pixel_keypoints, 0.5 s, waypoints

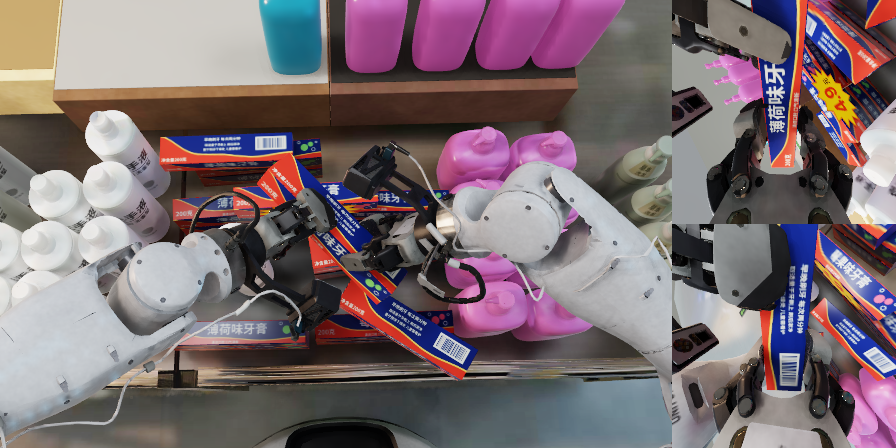R 27 36 829, -73 20 65, 49 -51 71, 47. L -28 -9 824, 66 -32 69, -51 49 71, 36. Camera 1127, 0 -26 -97

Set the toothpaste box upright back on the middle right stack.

R597515500505570489536513510 L408537499470500492485478508
